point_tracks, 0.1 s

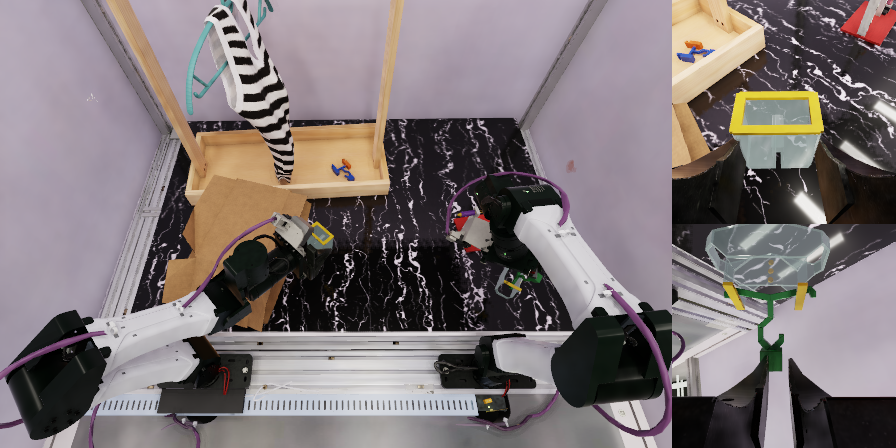R 404 102 733, 43 47 77, 52 -83 22, 16. L -38 40 784, 71 -52 48, 70 61 -37, 54. Camera 853, -2 -51 -86
0: (530.9, 248.9, 0.641)
1: (528.2, 281.0, 0.729)
2: (535.3, 265.9, 0.737)
10: (276.3, 274.4, 0.727)
11: (330.7, 253.1, 0.770)
12: (307.7, 231.9, 0.798)

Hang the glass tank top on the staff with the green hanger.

0: (523.2, 234.8, 0.657)
1: (533.6, 258.7, 0.742)
2: (535.0, 249.7, 0.747)
10: (276.3, 274.3, 0.727)
11: (324.3, 247.1, 0.778)
12: (313.8, 237.4, 0.790)
